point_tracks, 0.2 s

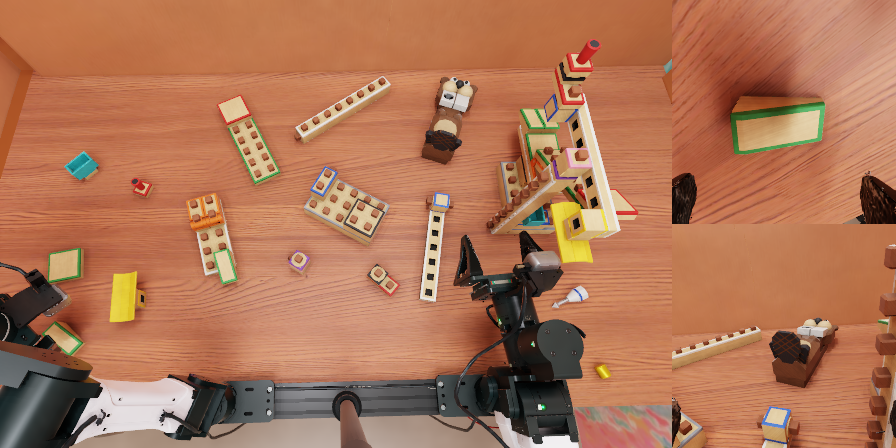R 262 29 635, -11 -92 38, 99 -6 13, 96. L -526 200 684, -2 36 93, 79 58 -20, 83. Camera 796, 0 -34 -94
0: (516.8, 315.2, 0.590)
1: (462.5, 244.0, 0.628)
2: (528.6, 239.0, 0.643)
10: (-18.5, 330.3, 0.572)
11: (56.8, 355.9, 0.674)
12: (20.0, 318.8, 0.694)

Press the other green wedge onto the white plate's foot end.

0: (516.8, 315.2, 0.590)
1: (462.5, 243.9, 0.627)
2: (528.5, 238.9, 0.643)
10: (-17.4, 328.7, 0.579)
11: (58.7, 353.7, 0.680)
12: (22.6, 316.2, 0.703)
